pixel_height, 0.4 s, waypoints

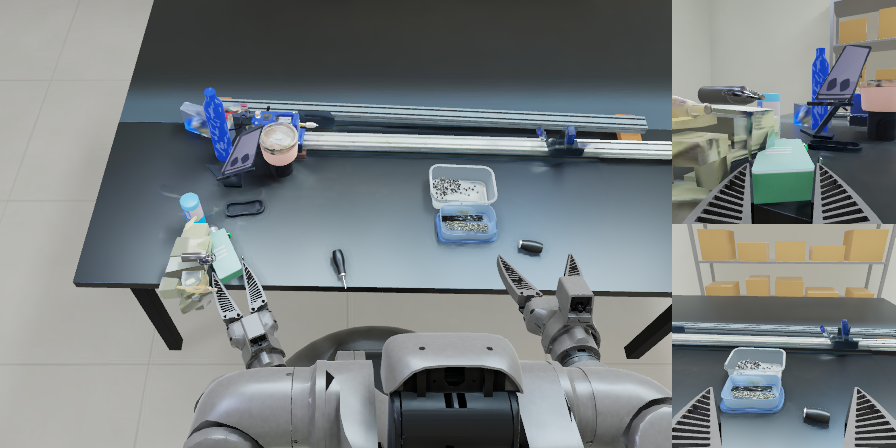R 367 971 542, -1 37 93, 100 -1 1, 118. L -227 1144 606, -41 -1 91, 91 0 41, 55. Camera 1161, 0 84 54, 100 0 0

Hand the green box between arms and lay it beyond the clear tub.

L245273018499510500459
